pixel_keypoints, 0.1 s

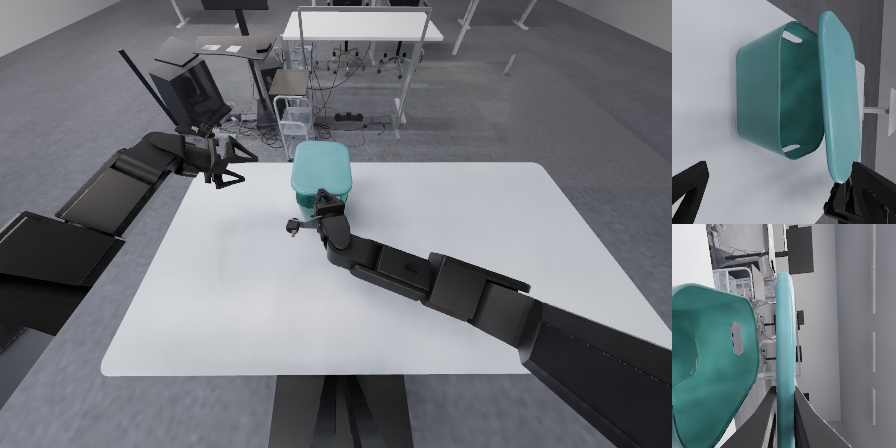R -38 -81 507, -28 -80 54, 8 -58 -81, 11. L -247 -152 519, 70 -1 72, 66 -37 -65, 97. Base. Camera 630, 0 -50 -87

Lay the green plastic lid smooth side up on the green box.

R494512537484463523483455541 L357398503419397502402434508 B500500500
